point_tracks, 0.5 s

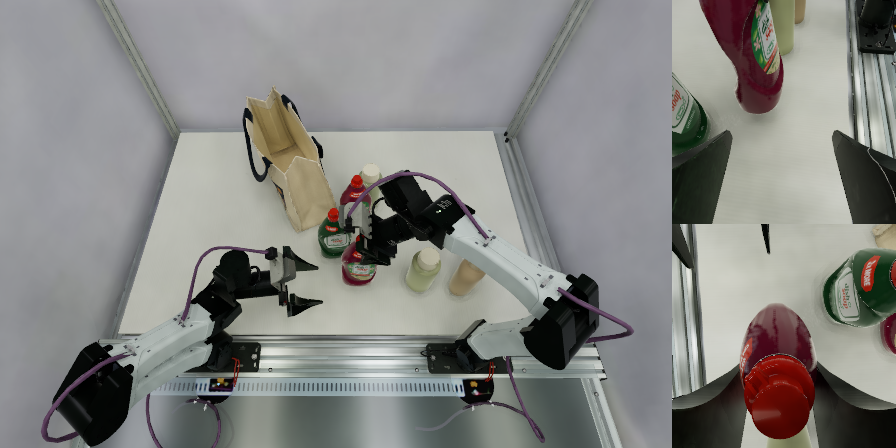R 63 66 832, -70 34 63, 3 -86 51, 46. L -47 141 859, 98 -8 17, 15 86 -49, 84. Camera 938, -1 -52 -86
0: (406.4, 235.8, 0.757)
1: (363.4, 265.9, 0.816)
2: (363.3, 240.0, 0.849)
10: (264.3, 289.3, 0.838)
11: (318.8, 305.3, 0.834)
12: (313.3, 263.6, 0.884)

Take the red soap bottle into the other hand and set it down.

0: (398.4, 245.5, 0.756)
1: (359.5, 275.2, 0.816)
2: (357.7, 267.4, 0.828)
10: (264.2, 289.2, 0.838)
11: (318.7, 305.3, 0.833)
12: (313.2, 263.5, 0.884)
